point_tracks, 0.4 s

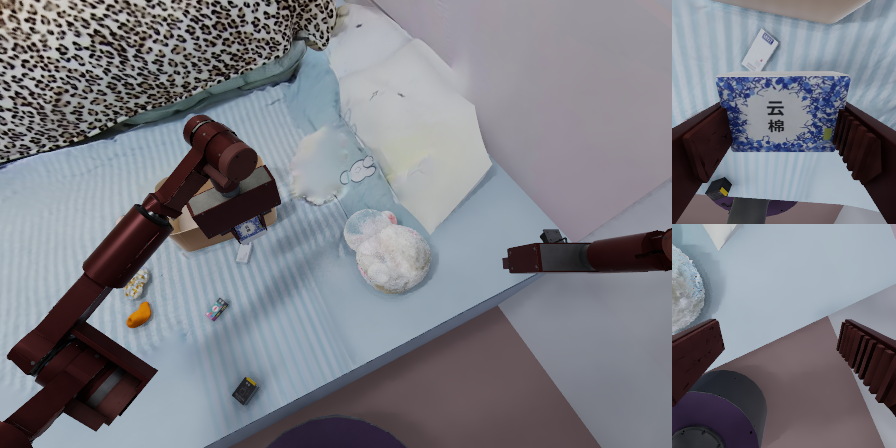R 380 77 629, 1 18 98, 100 0 -1, 76. L -193 16 725, 1 50 86, 85 -45 26, 54. Base. Head 0 60. Camera 784, 0 -50 -87
0: (573.2, 259.0, 0.511)
1: (504.6, 263.3, 0.630)
2: (553.8, 263.2, 0.629)
10: (236.1, 201.3, 0.621)
11: (265.7, 223.8, 0.734)
12: (235.6, 238.8, 0.715)
base: (0.000, 0.000, 0.000)
head: (0.001, 1.052)

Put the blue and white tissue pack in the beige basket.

0: (573.1, 259.0, 0.511)
1: (504.6, 263.3, 0.630)
2: (553.9, 263.1, 0.629)
10: (204.0, 160.6, 0.636)
11: (236.8, 190.3, 0.747)
12: (208.6, 201.1, 0.732)
head: (0.000, 1.051)
